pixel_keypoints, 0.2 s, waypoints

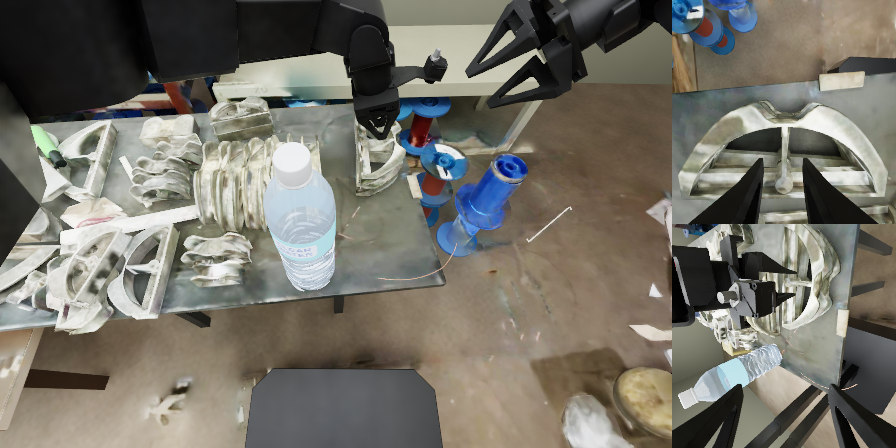R 197 -182 390, -70 39 60, 71 31 63, 66. L 79 -169 526, 25 48 84, 3 86 -51, 29. Base. Camera 456, 0 -50 -87

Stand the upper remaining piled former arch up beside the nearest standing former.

R762180500635259496663321503 L534270514545378511542345515 B500500500
